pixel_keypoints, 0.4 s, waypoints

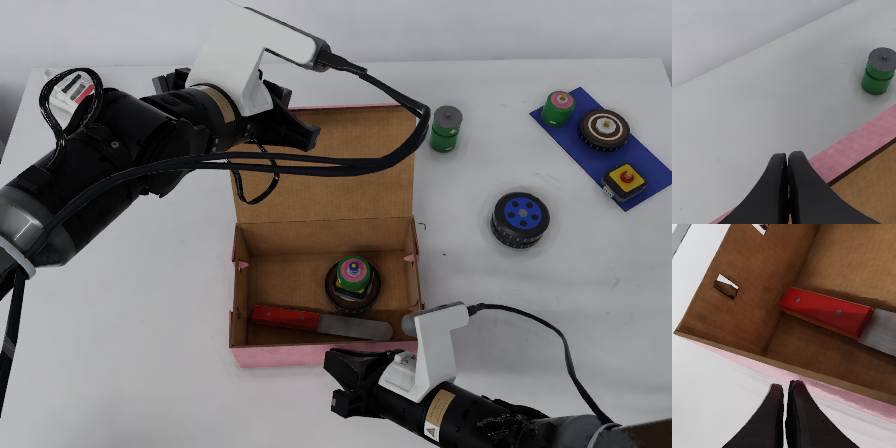R 1 150 647, -73 -21 65, 67 -4 74, 0. L -59 -124 606, 37 -31 88, 88 43 -22, 0. Camera 706, -2 -49 -87

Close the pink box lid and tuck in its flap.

L382362525452346525436335525
